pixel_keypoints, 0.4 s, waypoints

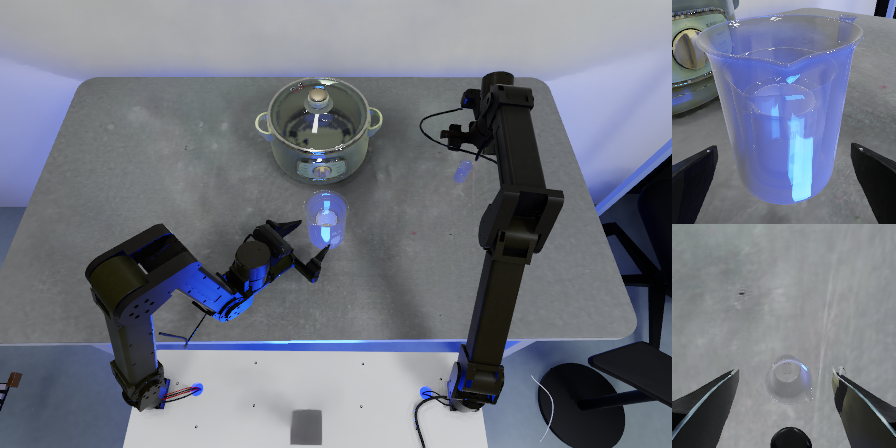R 322 -177 963, 4 17 98, 99 12 -6, 60. L -55 29 899, 66 -48 58, 73 60 -32, 87. Camera 859, 1 -48 -87

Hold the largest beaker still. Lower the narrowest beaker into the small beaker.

R649366510618398506648403507 L437562503495542497459495499
